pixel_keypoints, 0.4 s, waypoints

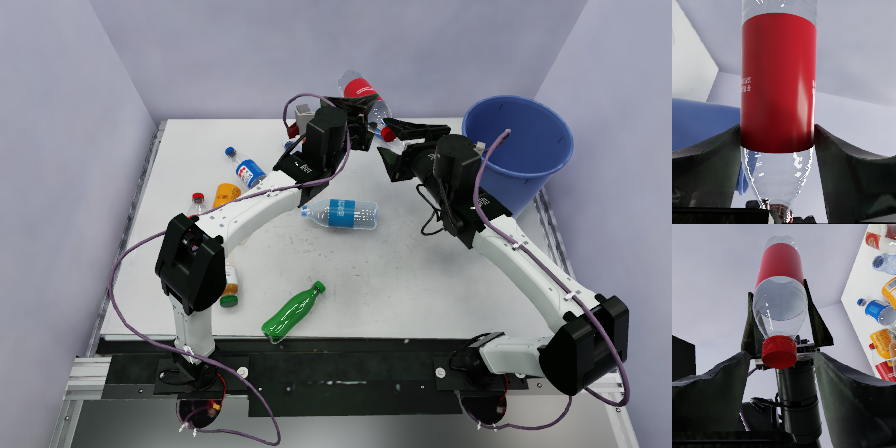R 102 -174 808, -35 -70 62, -13 69 71, 63. L 76 -239 863, 36 -72 59, -6 -65 -76, 62. Camera 951, 0 -51 -86

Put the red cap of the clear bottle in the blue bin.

R580427501555345505547394499 L516384500536320518535346483
